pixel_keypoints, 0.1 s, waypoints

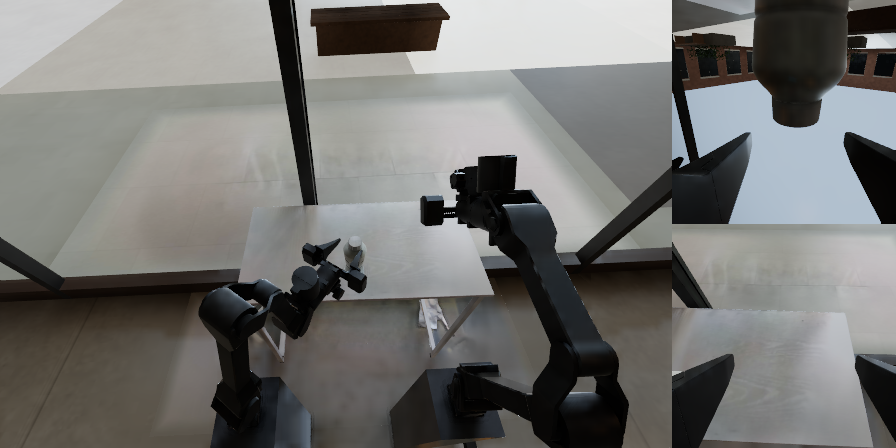R 268 -44 674, -2 -18 98, 100 -6 1, 86. L 34 64 791, 57 -65 51, -82 -42 39, 67. Camera 845, -3 -63 -78

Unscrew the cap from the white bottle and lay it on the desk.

R642482500 L488584505499523506528546502
